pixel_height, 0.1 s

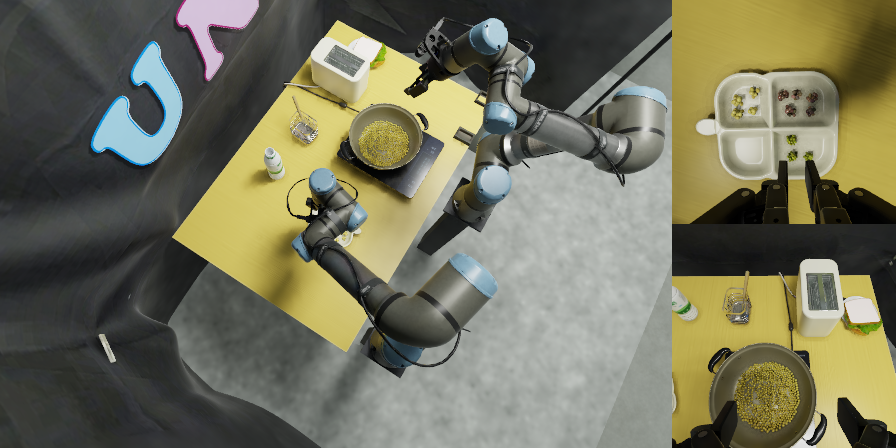R 238 1026 722, -40 88 25, 53 0 85, 87. L -27 1322 402, 0 100 0, -98 0 20, 18. Camera 1440, 1 97 26, 100 -1 0

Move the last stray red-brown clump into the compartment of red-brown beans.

R414081414500500500501 L334203133500500500501
